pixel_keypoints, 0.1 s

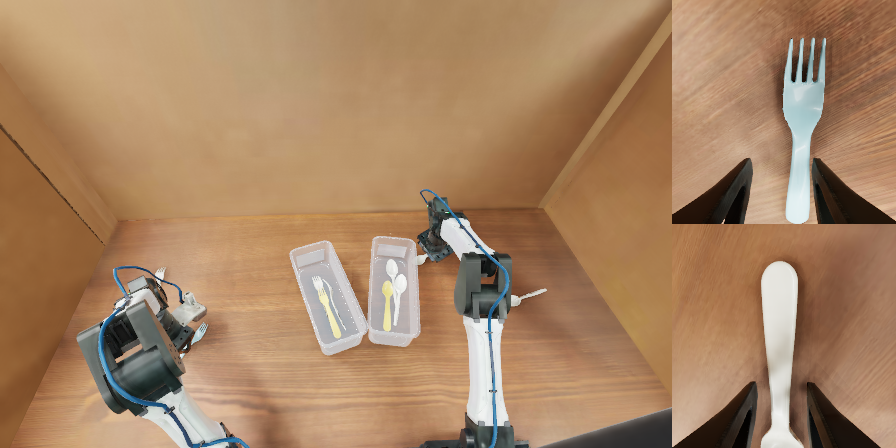R 314 97 1081, 10 42 90, 51 76 -40, 34. L -413 320 866, -3 63 77, 89 37 -27, 42. Camera 891, 1 -66 -75

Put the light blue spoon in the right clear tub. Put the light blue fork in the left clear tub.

R600524507588533508600556504 L332661512359697505341682508
